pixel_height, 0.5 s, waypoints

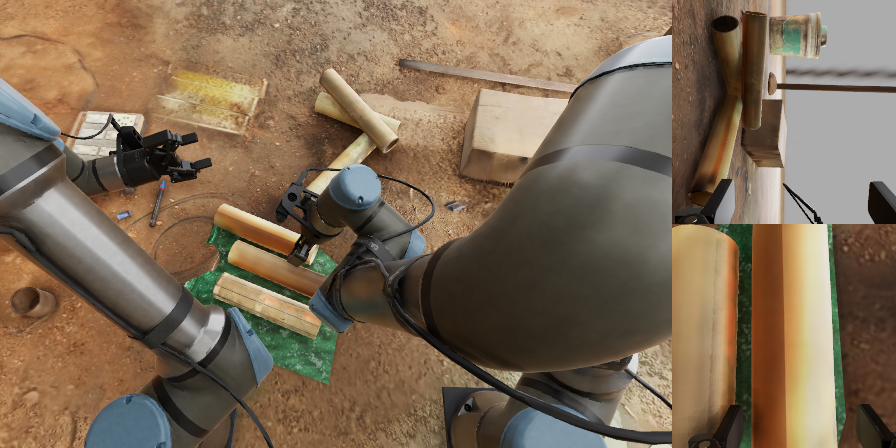R -98 776 307, -42 91 6, 37 11 92, 76. L -303 653 485, 95 0 32, 0 -100 0, 87. Camera 825, -1 91 42, 100 2 0

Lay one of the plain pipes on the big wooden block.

R314205125503513500501 L205150172500500500500
